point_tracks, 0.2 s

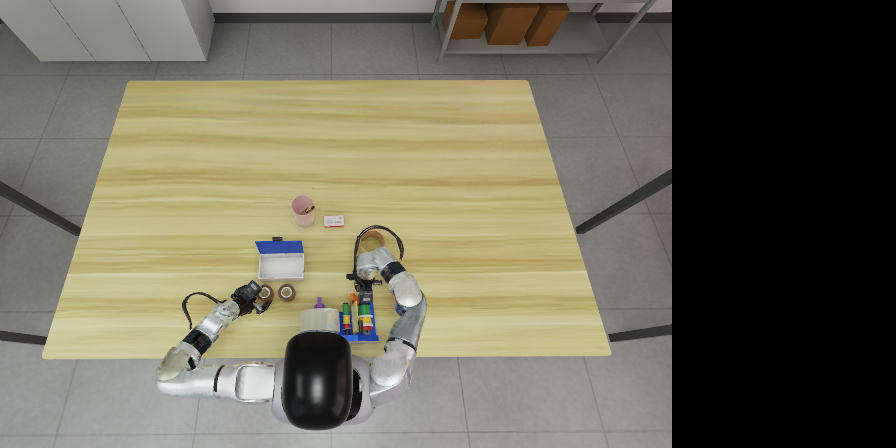R 82 204 1078, -1 56 83, 100 -5 4, 20. L -228 214 1056, 41 -15 90, -77 -58 25, 69. Camera 1101, 0 -40 -92
0: (365.5, 272.3, 0.978)
1: (356.1, 289.7, 1.077)
2: (368.7, 289.0, 1.079)
10: (234.9, 308.7, 0.948)
11: (251.0, 285.1, 1.067)
12: (271.9, 303.6, 1.045)

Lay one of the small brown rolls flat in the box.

0: (365.6, 273.4, 0.977)
1: (359.6, 290.7, 1.076)
2: (366.0, 290.4, 1.077)
10: (237.8, 307.8, 0.962)
11: (253.0, 284.5, 1.082)
12: (273.8, 302.8, 1.059)
